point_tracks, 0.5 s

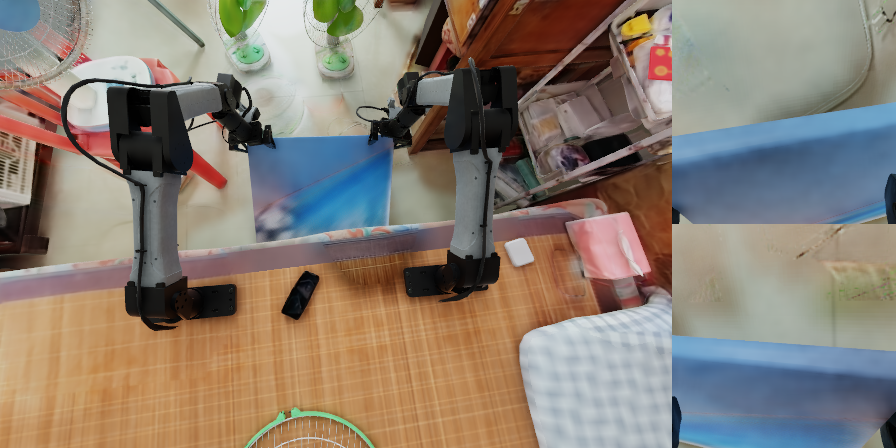R 166 -286 810, -31 21 93, 95 6 30, 98. L -265 -266 787, 22 20 96, 98 -7 -21, 98. Camera 920, 4 -21 -98
0: (402.2, 122.7, 0.699)
1: (367.6, 140.9, 0.792)
2: (397.1, 146.4, 0.828)
10: (237.6, 126.2, 0.672)
11: (275.2, 144.8, 0.775)
12: (244.3, 149.7, 0.799)

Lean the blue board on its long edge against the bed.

0: (401.3, 111.0, 0.651)
1: (362.2, 132.9, 0.731)
2: (391.3, 136.0, 0.783)
10: (234.9, 115.0, 0.621)
11: (278.1, 136.8, 0.713)
12: (247.6, 139.1, 0.753)
